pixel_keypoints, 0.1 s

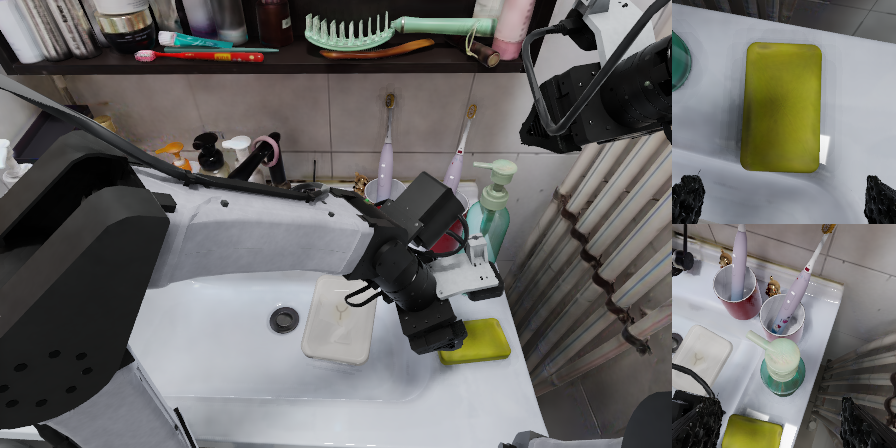R 233 -102 410, -17 8 98, 96 -22 18, 60. L 151 132 535, 56 54 62, 11 70 -71, 80. Camera 568, -3 -70 -71

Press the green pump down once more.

R829284500682369499749349501 L563560455617677451595578463
